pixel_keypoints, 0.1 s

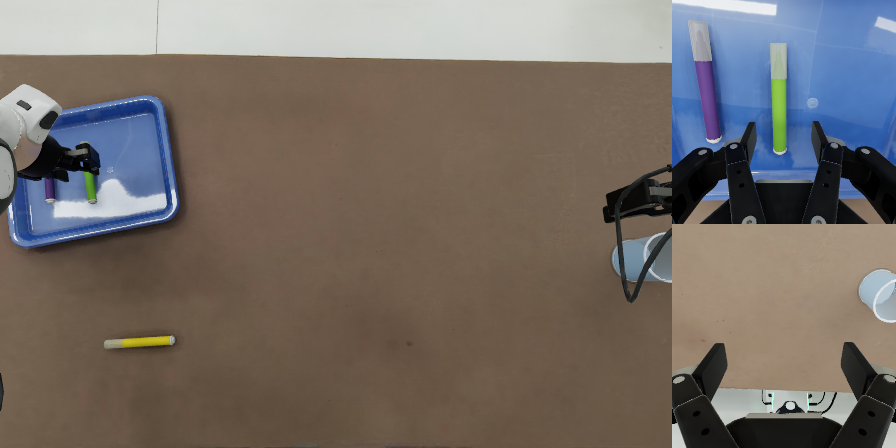R 390 -11 559, -5 23 97, 100 0 5, 88. L -487 -97 826, 0 14 99, 98 -21 3, 56. Camera 865, 2 -15 -99

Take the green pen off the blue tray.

L205393512264417510228428509
